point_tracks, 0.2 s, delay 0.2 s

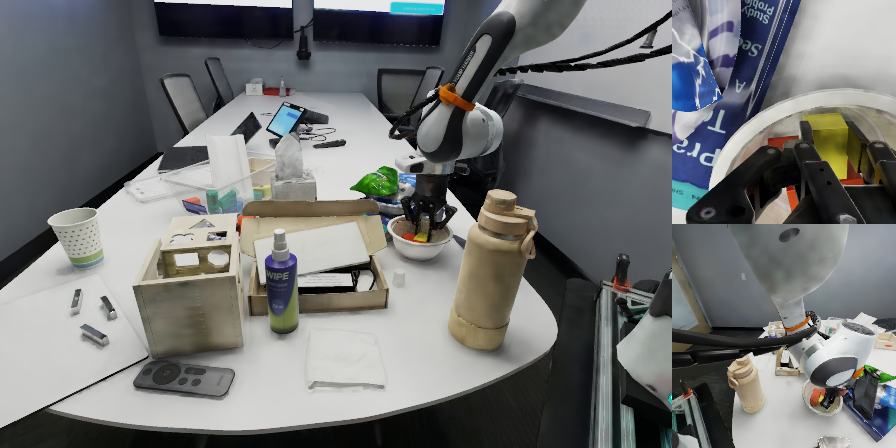R 219 27 896, -4 90 43, 84 26 -48, 29. Camera 449, 2 -89 -45
0: (430.6, 189.7, 0.844)
1: (414.2, 232.3, 0.907)
2: (432.9, 237.6, 0.884)

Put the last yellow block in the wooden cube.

0: (429.4, 190.5, 0.847)
1: (419.0, 234.1, 0.906)
2: (426.6, 236.2, 0.896)
